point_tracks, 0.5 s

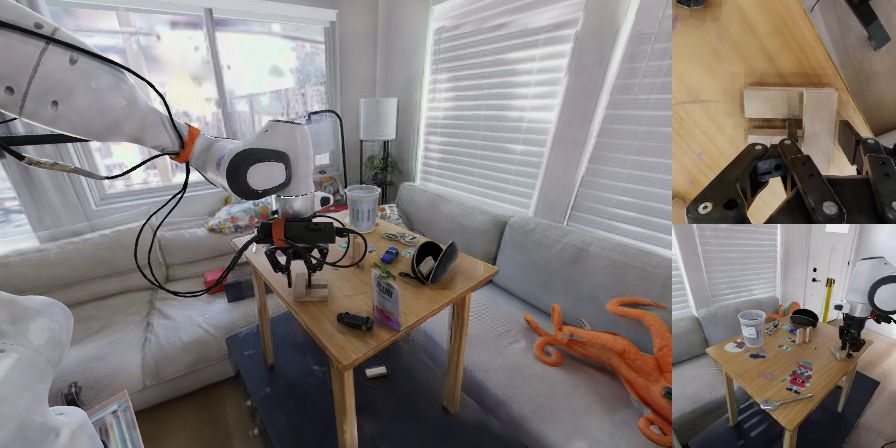R -82 132 654, 2 92 39, -100 4 -3, 42. Camera 402, -2 -92 -39
0: (296.0, 234.2, 0.607)
1: (313.5, 281.1, 0.655)
2: (286.6, 282.2, 0.653)

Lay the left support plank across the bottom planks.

0: (295.3, 224.9, 0.598)
1: (313.3, 273.3, 0.645)
2: (285.7, 274.2, 0.644)
